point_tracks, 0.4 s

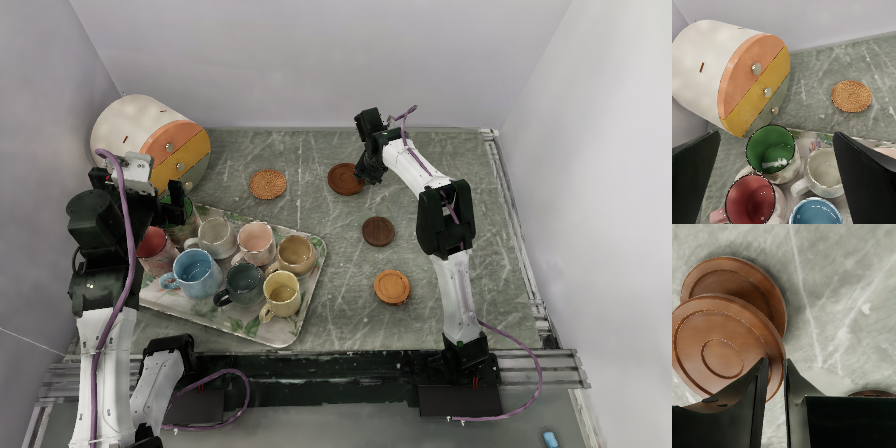R 83 -128 1121, -1 7 100, 87 49 -3, 12. L -345 -73 760, 3 -77 64, 98 15 14, 92. Camera 958, 4 -51 -86
0: (369.1, 170.1, 1.001)
1: (360.3, 176.1, 1.122)
2: (370.1, 181.6, 1.121)
10: (133.5, 235.2, 0.683)
11: (186.0, 190.8, 0.768)
12: (125.1, 180.9, 0.752)

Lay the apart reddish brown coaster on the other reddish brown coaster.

0: (370.5, 164.5, 1.011)
1: (363.1, 171.6, 1.131)
2: (369.2, 175.0, 1.131)
10: (133.5, 235.1, 0.683)
11: (186.0, 190.7, 0.767)
12: (125.2, 180.8, 0.752)
